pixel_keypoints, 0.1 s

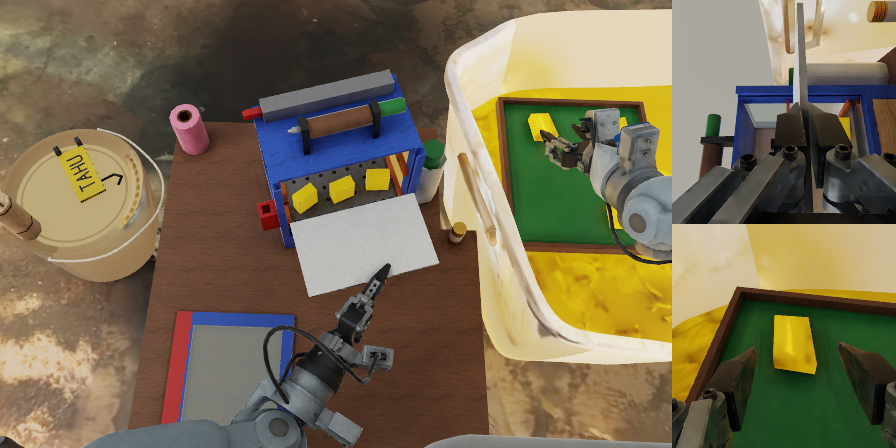R 385 -162 1021, -15 -49 86, 98 -17 7, 56. L 74 68 870, 54 -77 34, 0 40 92, 4. Camera 969, 0 -40 -92

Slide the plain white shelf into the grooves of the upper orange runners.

R757402500699366500743356500 L506666501549567499549560503
